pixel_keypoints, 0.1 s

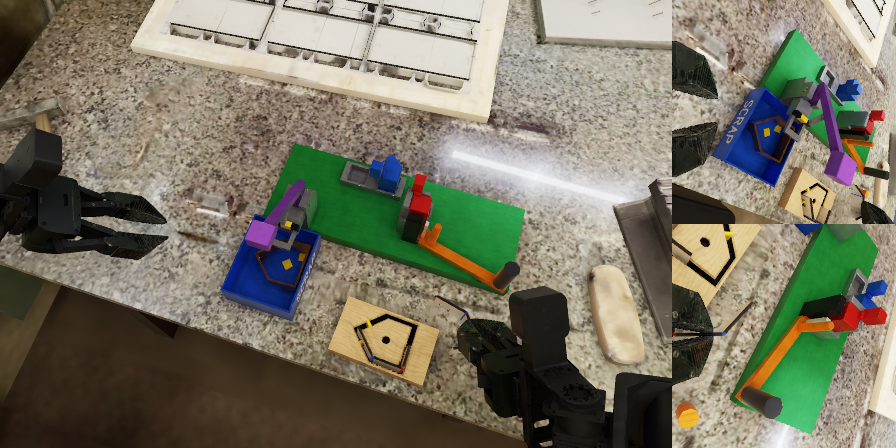R 190 144 720, -14 -23 96, 98 -18 10, 4. L -246 9 722, 69 15 71, 24 88 -42, 24. Camera 796, 0 -43 -90

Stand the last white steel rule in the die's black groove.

R680696479622641477634632479 L235489500326533499323487501
